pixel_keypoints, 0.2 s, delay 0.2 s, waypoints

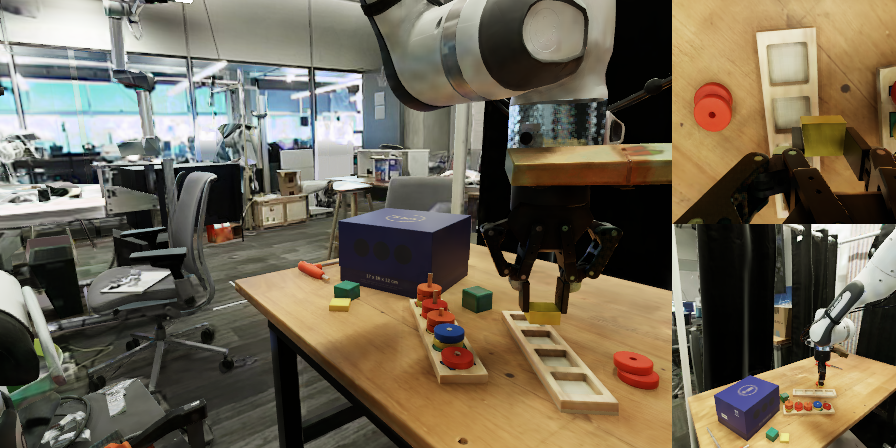R 234 88 454, 5 98 20, -98 0 22, 31. Camera 269, -3 -98 -20

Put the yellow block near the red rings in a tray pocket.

R729496525728648533710646514
